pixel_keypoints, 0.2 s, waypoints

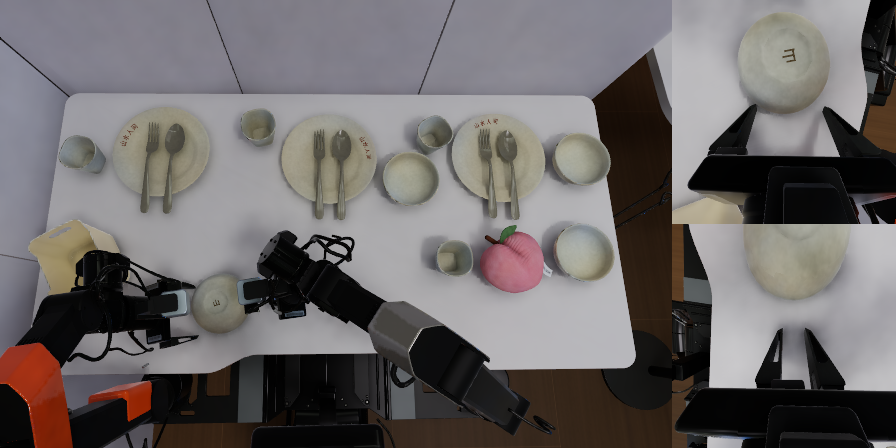R -127 140 818, -54 27 79, -15 -96 23, 25. L -283 172 810, 54 15 83, 16 94 -28, 93. Camera 850, 2 -23 -97

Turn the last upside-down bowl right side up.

R471589505443622503440583505 L310627514372667510366577507
